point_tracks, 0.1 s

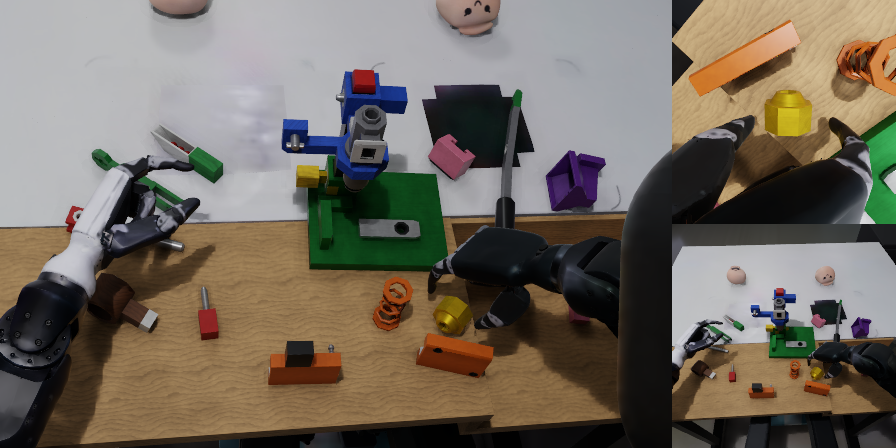R 147 101 928, -20 62 76, -79 -56 24, 60, tips -3 86 171, -6 162 186, -16 93 120, -33 96 122, -55 97 120. L -156 -39 830, 95 -15 27, -25 -90 36, 33, tips -1 109 159, 0 165 168, 8 104 106, 27 105 107, 46 109 110. Camera 849, 13 -54 -83
0: (496.0, 248.8, 0.837)
1: (487.8, 328.9, 0.918)
2: (432.0, 289.4, 0.937)
3: (-0.003, 0.086, 0.171)
4: (-0.006, 0.162, 0.186)
5: (-0.016, 0.093, 0.120)
6: (-0.033, 0.096, 0.122)
7: (-0.055, 0.097, 0.120)
10: (70.9, 203.3, 0.797)
11: (184.4, 165.2, 0.839)
12: (193.2, 209.3, 0.820)
13: (-0.001, 0.109, 0.159)
14: (0.000, 0.165, 0.168)
15: (0.008, 0.104, 0.106)
16: (0.027, 0.105, 0.107)
17: (0.046, 0.109, 0.110)

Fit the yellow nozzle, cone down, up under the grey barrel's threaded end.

0: (493.4, 254.6, 0.843)
1: (487.3, 334.2, 0.925)
2: (427.4, 291.9, 0.945)
3: (-0.003, 0.087, 0.171)
10: (68.0, 200.2, 0.795)
11: (181.7, 160.9, 0.838)
12: (190.9, 208.3, 0.817)
13: (0.000, 0.110, 0.158)
